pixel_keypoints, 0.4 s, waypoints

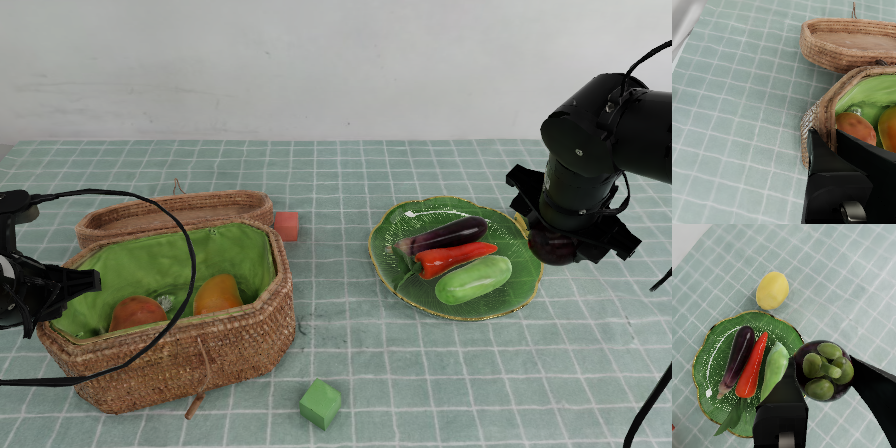R 265 14 543, 28 42 86, 65 58 -49, 59. L -312 84 495, -17 26 95, 96 -16 22, 17. Camera 517, 1 -74 -68

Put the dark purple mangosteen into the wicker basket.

R687455451638494461693536492 L155589504245603509183622497
